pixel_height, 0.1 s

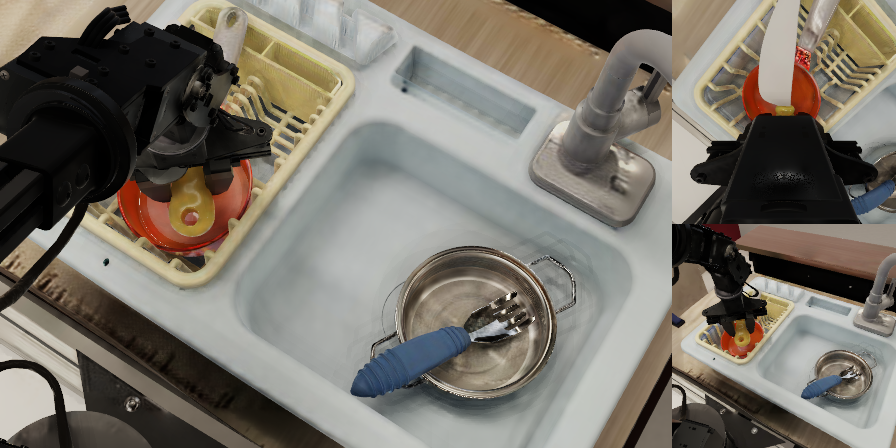R -89 516 270, -7 98 19, 98 3 18, 24. Camera 610, 0 91 42, 100 0 0

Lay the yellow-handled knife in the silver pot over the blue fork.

R243180106496497496476
